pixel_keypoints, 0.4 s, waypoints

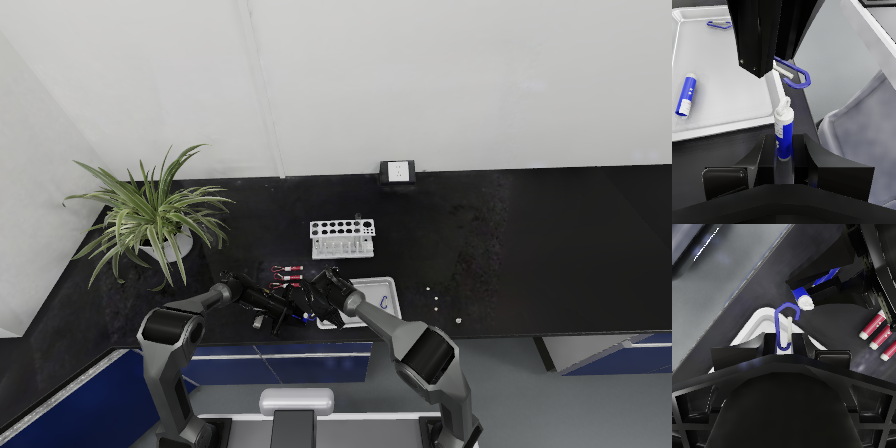R -47 248 860, -12 51 85, -68 -67 30, 13. L -102 286 902, 76 53 38, -17 73 -66, 12. Camera 921, -3 -63 -77

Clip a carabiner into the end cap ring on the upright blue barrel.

R482611489479633495475625489 L433617500466647504467638495
